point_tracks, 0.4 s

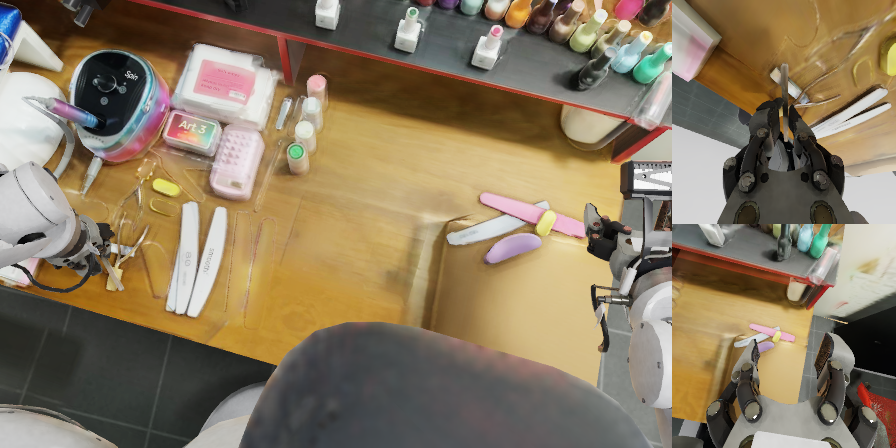R 352 -16 711, 11 -59 80, 99 2 -12, 79. L -364 45 896, 0 25 97, 82 -55 14, 6. Camera 931, 0 -24 -97
0: (656.3, 275.5, 0.615)
1: (581.6, 209.9, 0.717)
2: (667.3, 211.6, 0.705)
10: (64.8, 235.9, 0.780)
11: (107.3, 248.8, 0.898)
12: (92.3, 258.3, 0.894)

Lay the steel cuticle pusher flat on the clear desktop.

0: (627.9, 262.2, 0.648)
1: (568.7, 230.6, 0.767)
2: (619.7, 208.2, 0.748)
10: (136.1, 244.6, 0.747)
11: (169.3, 257.4, 0.865)
12: (156.4, 262.0, 0.863)
